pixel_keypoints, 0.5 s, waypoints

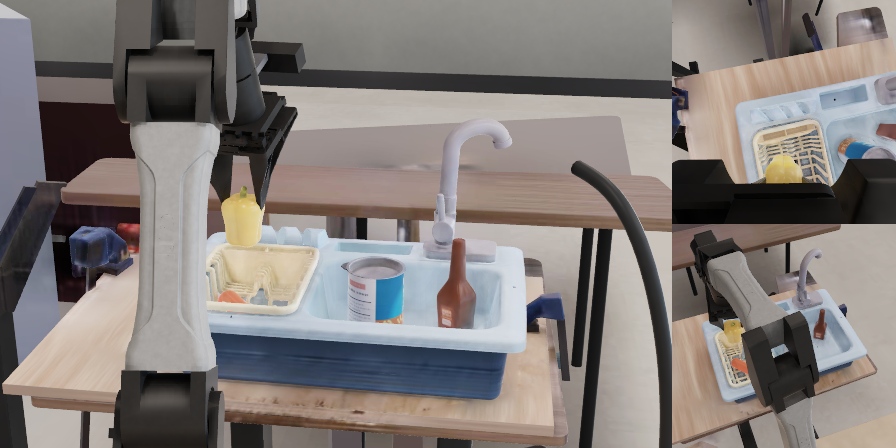R -108 -29 1181, 15 76 64, 94 10 -33, 40. Camera 540, 0 -94 -34

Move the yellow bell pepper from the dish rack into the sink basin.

R563339407527479405579476427
